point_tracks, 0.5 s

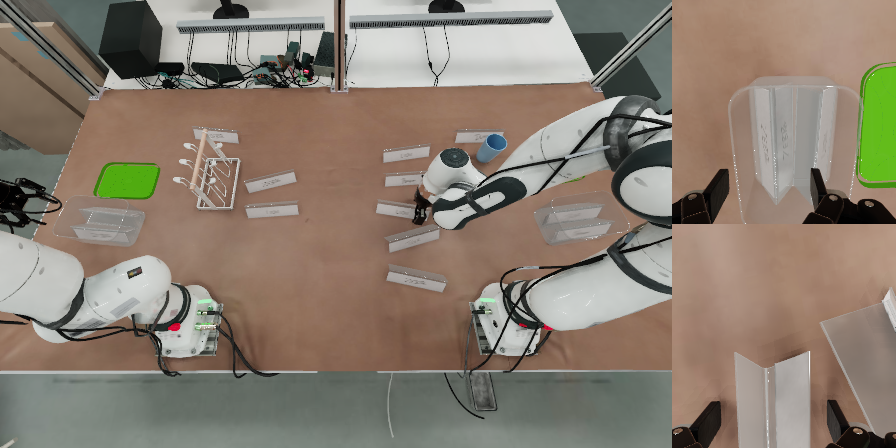R 307 -49 1007, 1 36 93, -18 92 -35, 88. L -917 -36 829, 21 37 91, 11 -93 36, 71. Camera 936, -1 -35 -94
0: (425.0, 197.4, 0.895)
1: (416.3, 199.1, 1.026)
2: (414.3, 224.2, 0.988)
10: (-3.5, 195.1, 0.721)
11: (55.7, 200.1, 0.846)
12: (41.4, 226.1, 0.813)

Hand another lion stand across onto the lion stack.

0: (425.0, 197.3, 0.896)
1: (415.7, 206.8, 1.015)
2: (414.9, 216.2, 1.001)
10: (25.2, 179.1, 0.726)
11: (80.9, 183.7, 0.854)
12: (65.9, 214.0, 0.816)
